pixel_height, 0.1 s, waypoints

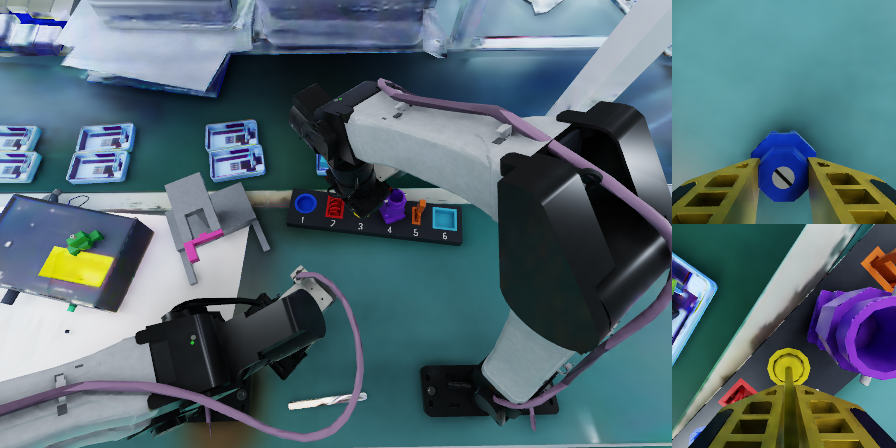R 49 524 286, 19 97 17, 61 2 -79, 6. L -59 557 78, 30 90 31, 73 0 -69, 27. Camera 590, 0 91 41, 100 0 0

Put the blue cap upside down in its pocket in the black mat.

R362199061497499501494 L298324032500500500473
